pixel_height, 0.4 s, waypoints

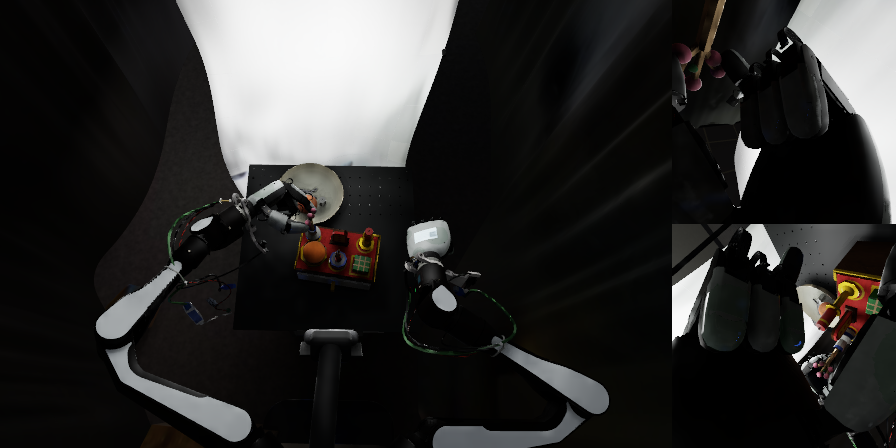R 222 995 307, -18 98 12, -8 11 -99, 67, tips 39 117 70, 42 27 81, 23 76 1, 39 72 -12, 53 71 -25. L -62 984 400, 93 -25 -28, 33 21 92, 33, tips 33 -101 76, 36 -46 84, 15 -76 10, 30 -76 -4, 44 -76 -15. Camera 1184, 1 93 37, 100 -1 0

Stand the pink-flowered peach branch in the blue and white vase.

R427257189500500500506t500499500i500501500 L309220192500501500467t500500500i500501500
